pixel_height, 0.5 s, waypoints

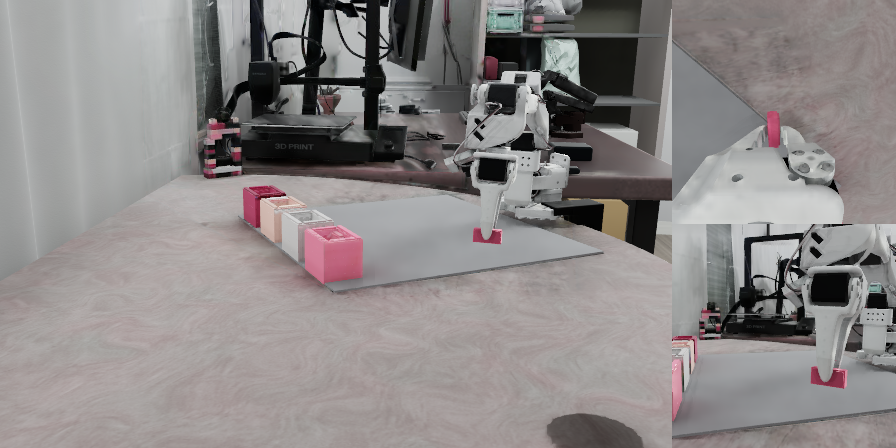R 176 212 801, -9 99 -15, -33 -17 -93, 10. Camera 271, 0 25 97, 100 0 0

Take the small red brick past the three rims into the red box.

R403190104468530518490
